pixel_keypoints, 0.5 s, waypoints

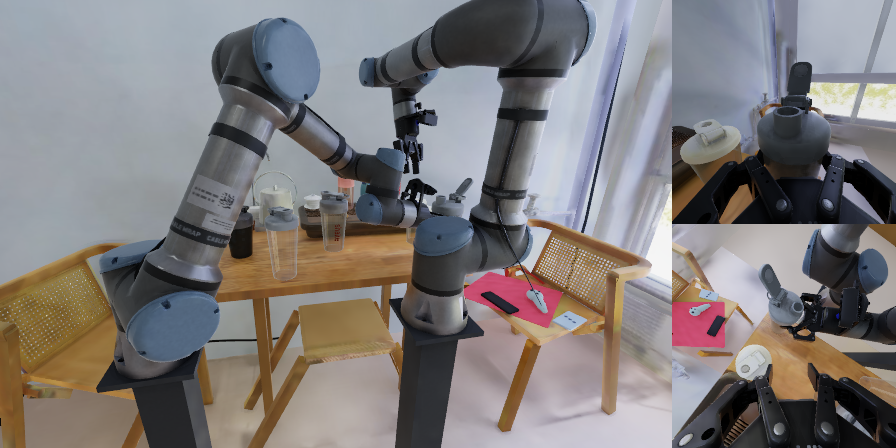R 246 -172 1019, 10 99 1, -72 8 -69, 58. L 337 -15 955, 84 8 54, 50 29 -81, 79. Camera 455, 0 -94 -34

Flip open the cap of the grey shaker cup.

R571369508582423508567422505 L583488497625502493597486501
